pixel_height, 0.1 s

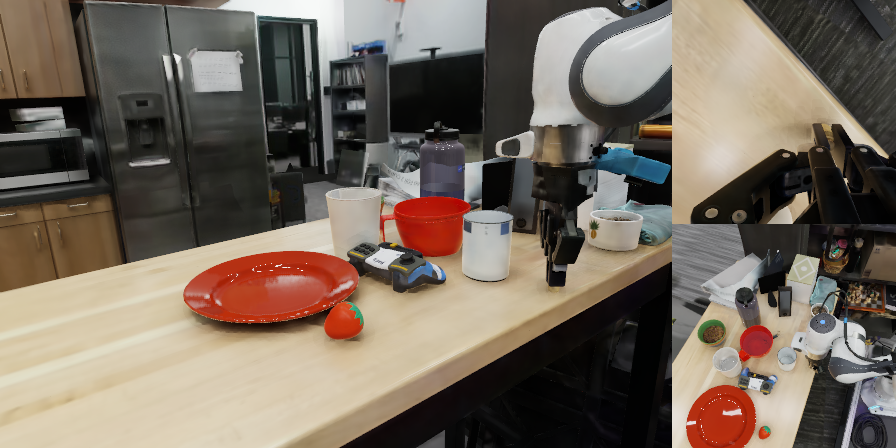R 300 265 593, 2 100 -2, -19 -1 -98, 11. Camera 288, -1 28 96, 100 5 0

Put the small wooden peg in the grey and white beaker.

R554279018502499502489
